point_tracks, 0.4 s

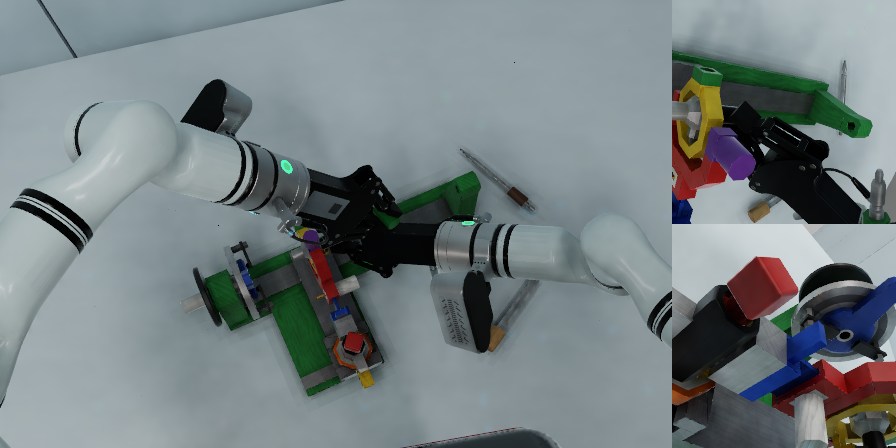R 3 19 1000, -85 -4 53, -28 -81 -52, 13. L 50 -8 878, 68 17 71, 58 -73 -37, 15. Camera 1063, 0 -27 -96
0: (429.9, 244.7, 0.937)
1: (342.7, 250.6, 1.009)
2: (334.9, 228.3, 0.992)
10: (303.1, 193.3, 0.792)
11: (393.8, 203.9, 0.871)
12: (373.8, 228.2, 0.884)

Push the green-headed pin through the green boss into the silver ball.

0: (428.0, 244.3, 0.937)
1: (339.5, 245.4, 1.006)
2: (334.7, 232.0, 0.995)
10: (303.2, 193.3, 0.792)
11: (389.5, 209.2, 0.874)
12: (378.1, 223.1, 0.882)
